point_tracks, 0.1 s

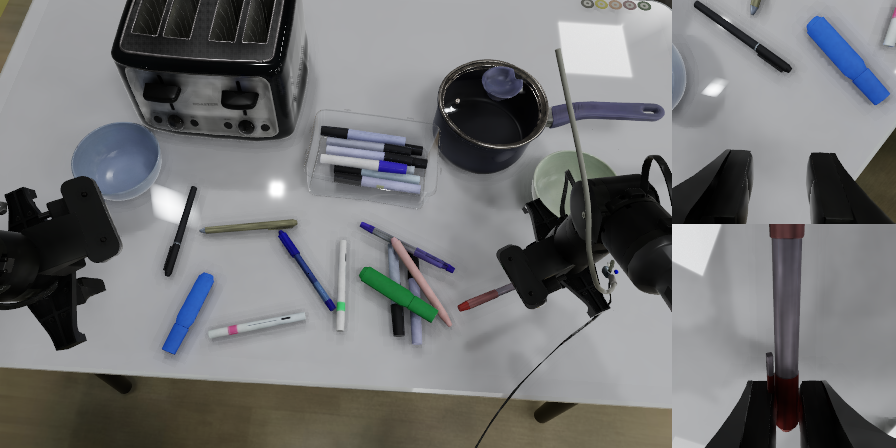R 285 66 672, 8 39 92, -38 -84 39, 10. L -274 49 537, 4 12 99, 38 92 -13, 25. Camera 692, 0 -42 -91
0: (577.3, 240.6, 0.562)
1: (550.6, 281.9, 0.667)
2: (538.7, 262.8, 0.678)
10: (7.4, 265.1, 0.418)
11: (91.4, 288.7, 0.534)
12: (78.3, 250.0, 0.540)

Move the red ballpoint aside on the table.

0: (574.3, 246.6, 0.583)
1: (549.0, 282.1, 0.689)
2: (541.2, 269.7, 0.697)
10: (7.5, 265.1, 0.418)
11: (91.7, 288.9, 0.534)
12: (78.3, 249.6, 0.540)
